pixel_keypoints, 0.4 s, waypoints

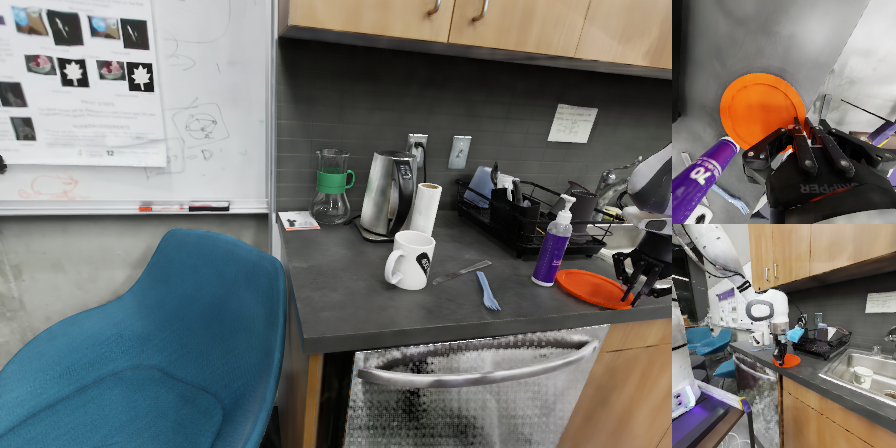R 641 162 764, -13 89 45, 56 44 -71, 14. Camera 410, 8 -92 -38

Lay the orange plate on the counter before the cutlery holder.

R817540502783605496792614509
